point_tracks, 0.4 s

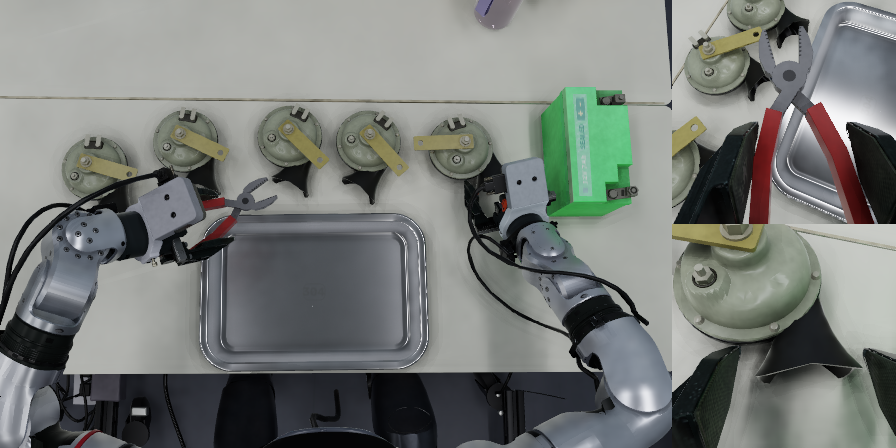R 218 -60 915, -20 -64 74, 97 -22 7, 71. L -138 -6 775, 70 -16 69, 38 91 -17, 52. Camera 915, 1 -18 -98
0: (530.3, 237.0, 0.826)
1: (462.4, 187.5, 0.912)
2: (525.7, 173.0, 0.918)
10: (122.4, 236.4, 0.692)
11: (228.4, 246.9, 0.769)
12: (206.9, 190.6, 0.781)

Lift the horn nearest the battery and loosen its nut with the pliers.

0: (530.8, 236.4, 0.826)
1: (483.6, 182.2, 0.914)
2: (506.2, 176.9, 0.916)
10: (122.4, 236.3, 0.692)
11: (227.7, 245.0, 0.770)
12: (207.6, 192.4, 0.781)
